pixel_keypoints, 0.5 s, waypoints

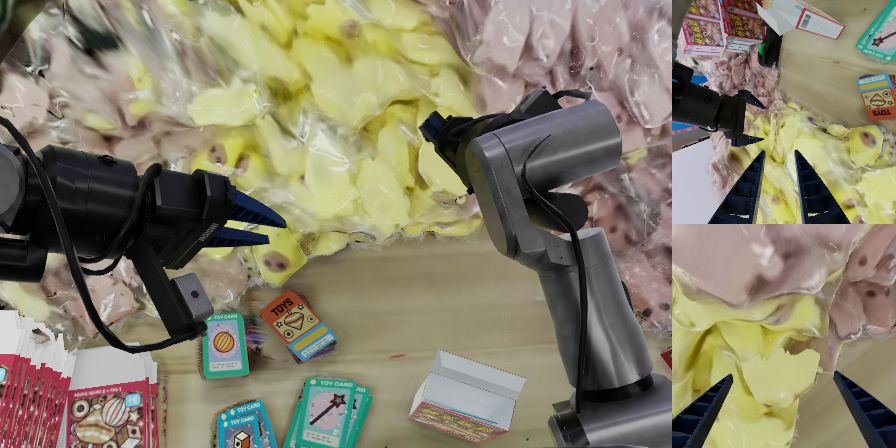R 161 -75 838, -6 -7 100, 70 71 9, 99. L -72 5 654, 78 15 61, -59 51 62, 29. Camera 906, 0 -41 -91

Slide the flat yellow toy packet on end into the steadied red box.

R632419547576377540636471541 L322480500420523498442491502
